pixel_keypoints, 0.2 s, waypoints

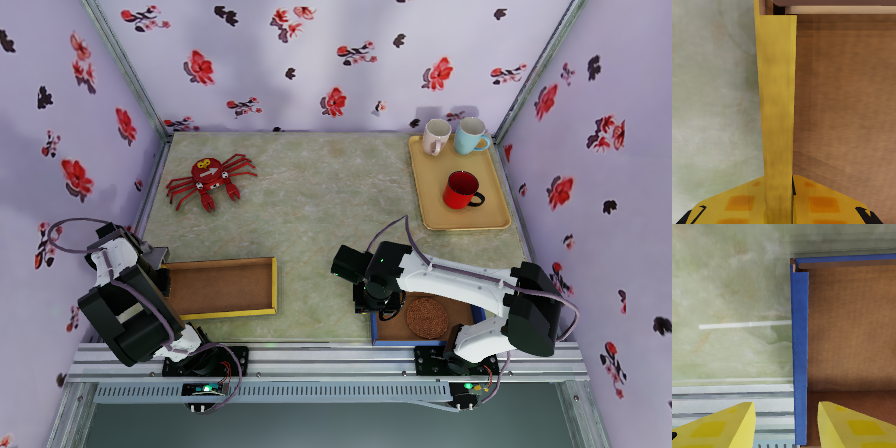R 86 198 874, -2 52 85, 100 3 1, 31. L -447 177 939, -2 53 85, 100 -6 6, 8. Camera 949, 1 -51 -86

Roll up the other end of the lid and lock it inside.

R546601496528630496553630496 L296577491320605492312606493
